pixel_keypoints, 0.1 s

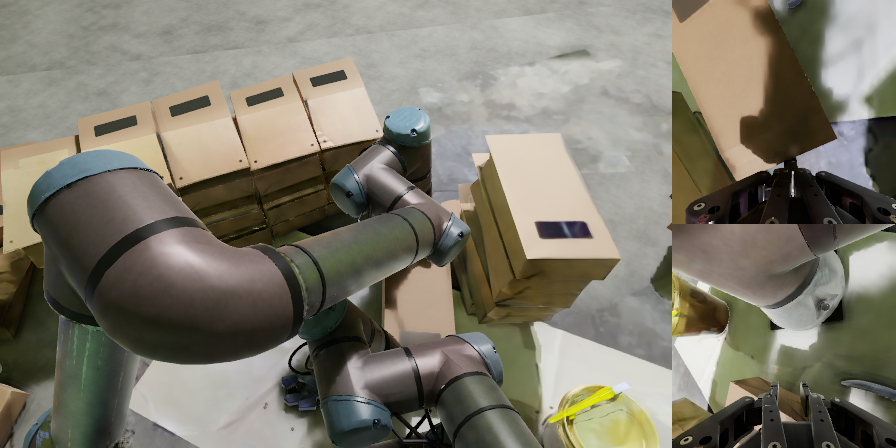R 129 271 784, 50 51 69, -86 39 33, 30. L 169 28 946, 18 60 78, -84 -32 44, 1. Camera 871, 0 -58 -81

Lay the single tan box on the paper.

R541703487584723490556738491 L567468493568520493574523496
